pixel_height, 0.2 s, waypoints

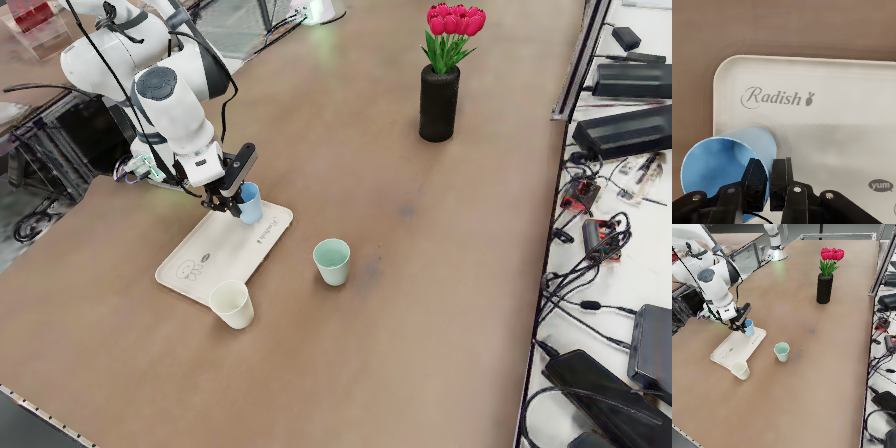R -317 661 655, 6 99 13, -40 15 -90, 3. Camera 735, -9 75 66, 99 12 0

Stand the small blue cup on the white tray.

R238208074500500500529
